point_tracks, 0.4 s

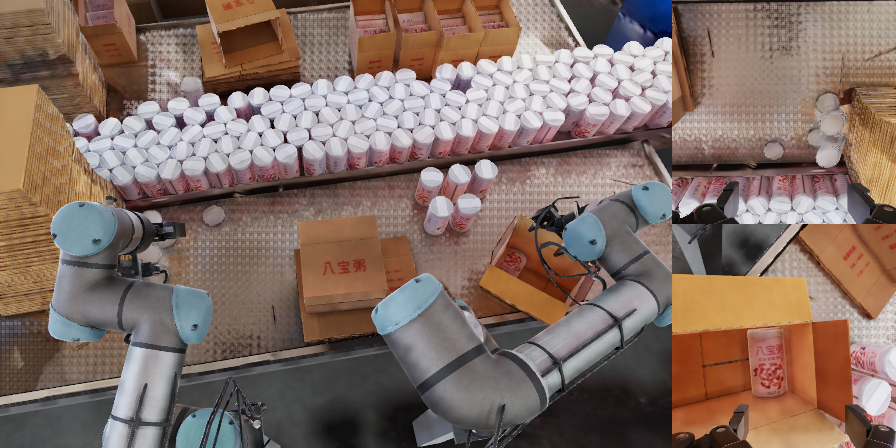R 493 38 1132, -22 25 94, -72 -70 2, 79. L -365 23 955, -7 6 100, -99 12 -7, 87. Camera 1254, 0 -48 -88
0: (579.7, 227.8, 1.019)
1: (559.3, 254.8, 1.131)
2: (529.1, 225.7, 1.133)
10: (132.0, 233.2, 0.836)
11: (125.9, 238.8, 0.951)
12: (180.7, 232.3, 0.959)

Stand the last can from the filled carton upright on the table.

0: (579.3, 230.4, 1.018)
1: (559.8, 256.4, 1.130)
2: (529.1, 227.8, 1.132)
